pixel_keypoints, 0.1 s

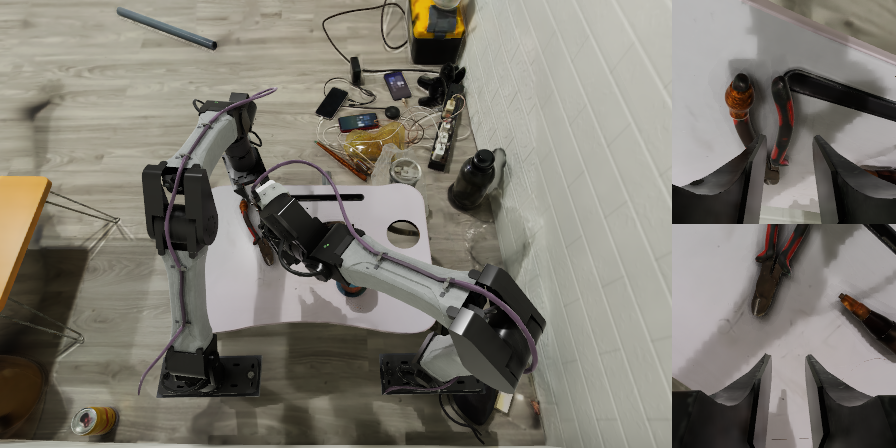R -103 40 797, -47 -16 87, 75 -60 30, 25. L -202 -75 955, 1 44 90, 93 -34 16, 34. Camera 864, -2 -45 -89

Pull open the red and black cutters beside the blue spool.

R468550509438536507453520504 L409416497429454495412464496
